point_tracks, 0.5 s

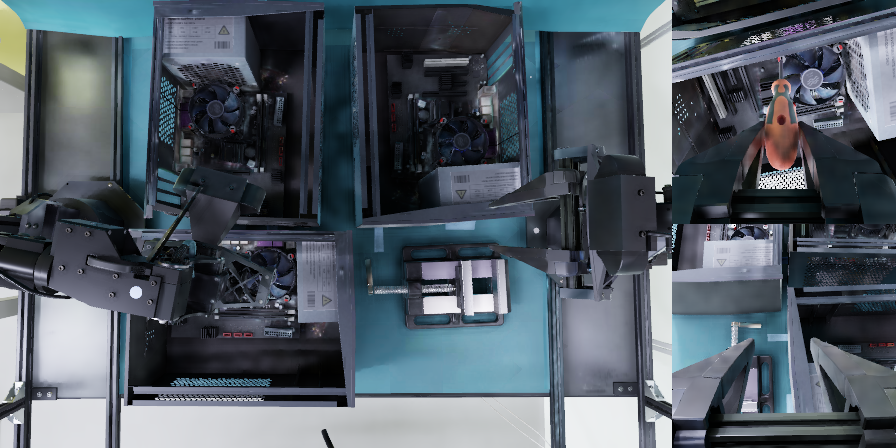R 192 2 476, -72 4 69, -1 -100 5, 42. L -152 58 576, -2 -1 100, 97 26 2, 22. Camera 830, 2 -5 -100
0: (631.5, 221.2, 0.394)
1: (504.8, 252.9, 0.475)
2: (503.4, 198.9, 0.478)
10: (199.1, 278.5, 0.456)
11: (240.6, 269.7, 0.577)
12: (211.2, 262.1, 0.576)

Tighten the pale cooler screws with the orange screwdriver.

0: (631.5, 221.0, 0.393)
1: (505.0, 252.9, 0.475)
2: (503.5, 198.5, 0.478)
10: (199.5, 279.5, 0.459)
11: (233.8, 268.3, 0.579)
12: (219.8, 264.8, 0.579)
